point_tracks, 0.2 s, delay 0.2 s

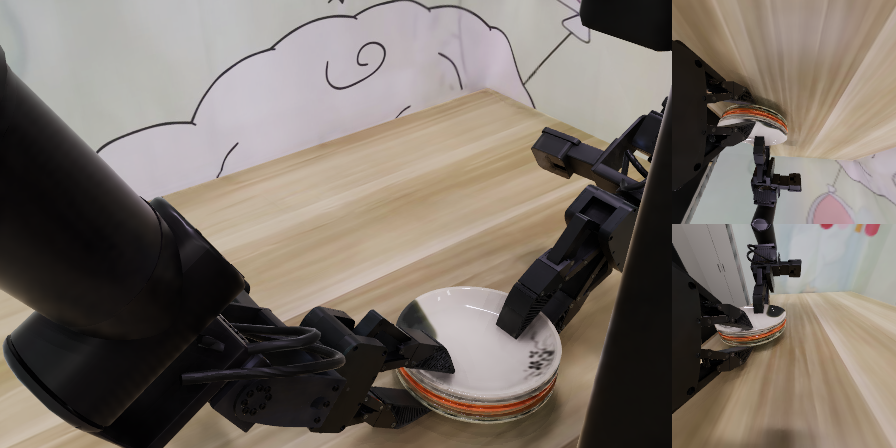R 179 105 755, -67 74 -8, 47 50 73, 35. L 83 142 697, 66 22 72, 46 -87 -16, 35. Camera 534, 0 -83 -55
0: (597.2, 239.8, 0.765)
1: (510.5, 319.5, 0.735)
2: (527.0, 341.7, 0.775)
10: (340.7, 371.0, 0.610)
11: (442.0, 356.1, 0.693)
12: (412.8, 406.6, 0.701)

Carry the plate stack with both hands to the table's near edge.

0: (596.7, 241.8, 0.764)
1: (511.4, 323.3, 0.736)
2: (526.0, 342.8, 0.771)
10: (344.4, 372.4, 0.611)
11: (444.0, 360.1, 0.693)
12: (417.8, 404.5, 0.702)
